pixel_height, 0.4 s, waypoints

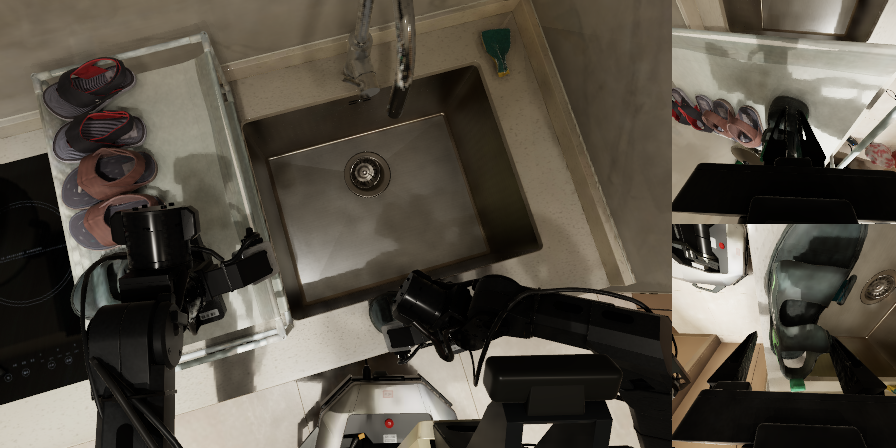R 198 781 -40, 2 100 5, -29 -4 95, 87. L -157 608 31, -4 96 28, 30 28 -91, 9. Camera 1054, 3 99 15, 100 -3 0

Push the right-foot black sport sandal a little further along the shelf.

R446315326500499502501 L204310448498503494499
